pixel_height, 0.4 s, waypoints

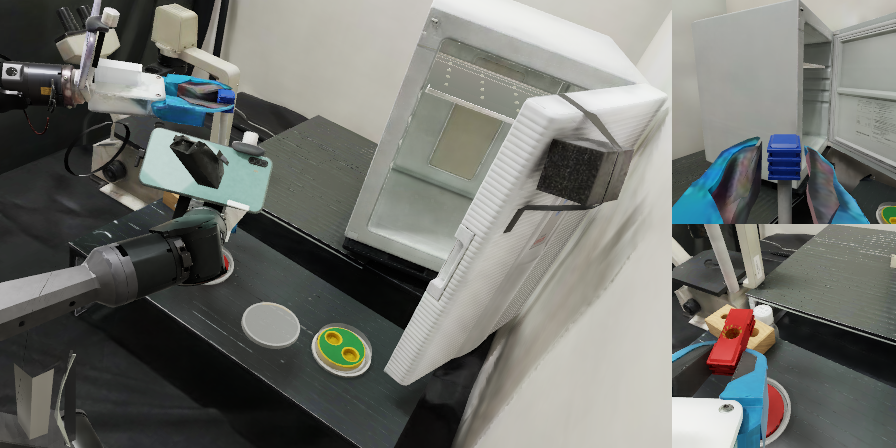R -52 506 694, 1 44 90, 100 2 -2, 24. L -69 356 772, 96 -10 24, 25 1 -97, 24. Camera 775, 17 56 81, 96 -29 0

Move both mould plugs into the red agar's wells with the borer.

R211210274507512500476 L212102391498488503489
